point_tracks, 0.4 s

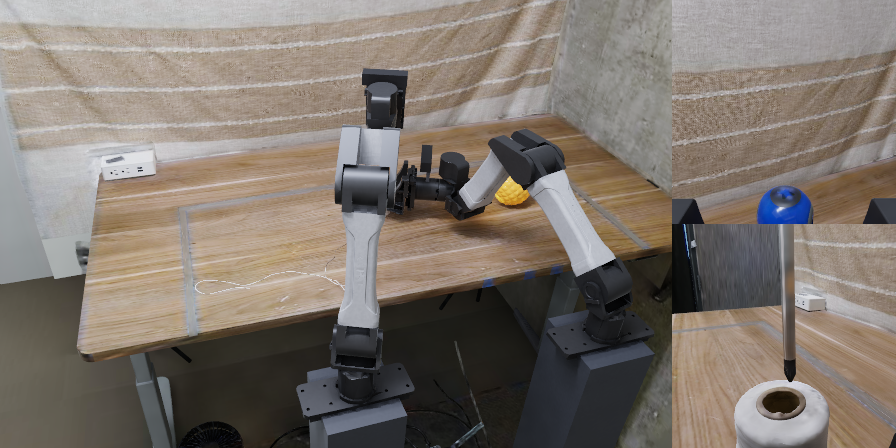R 108 -60 1496, -99 -9 13, 15 -57 81, 47. L 115 -262 1354, 14 -63 76, 99 8 -11, 29. Camera 832, 0 -82 -57
0: (426.5, 204.1, 1.480)
1: (377.4, 207.4, 1.469)
2: (379.9, 193.2, 1.523)
10: (382.0, 136.5, 1.262)
11: (397.0, 109.9, 1.351)
12: (375.4, 108.6, 1.356)

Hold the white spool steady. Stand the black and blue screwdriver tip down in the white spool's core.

0: (426.6, 204.7, 1.481)
1: (377.6, 207.5, 1.472)
2: (379.8, 194.7, 1.521)
10: (380.9, 157.9, 1.291)
11: (389.6, 131.3, 1.383)
12: (381.0, 130.8, 1.385)
